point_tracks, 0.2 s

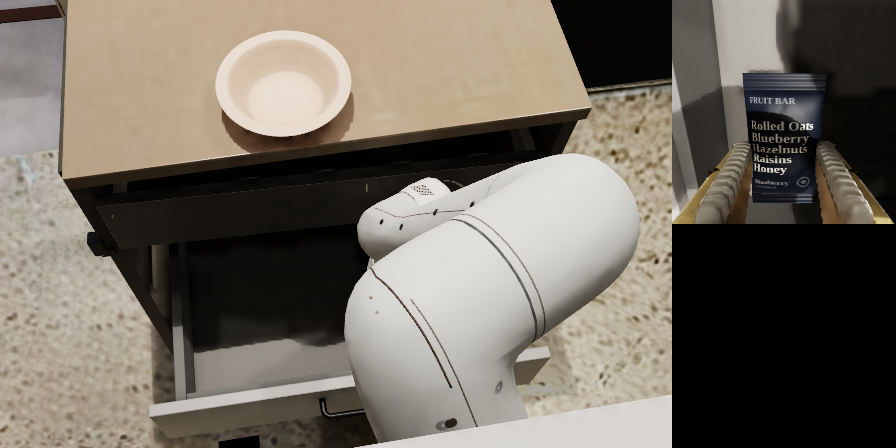R 92 126 1104, 0 48 88, -17 -87 47, 56. Camera 690, 0 -48 -88
0: (401.2, 273.2, 0.998)
1: (400.5, 328.3, 1.086)
2: (390.0, 283.3, 1.122)

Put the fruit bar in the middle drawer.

0: (395.6, 288.4, 1.044)
1: (392.8, 328.6, 1.141)
2: (388.3, 308.7, 1.157)
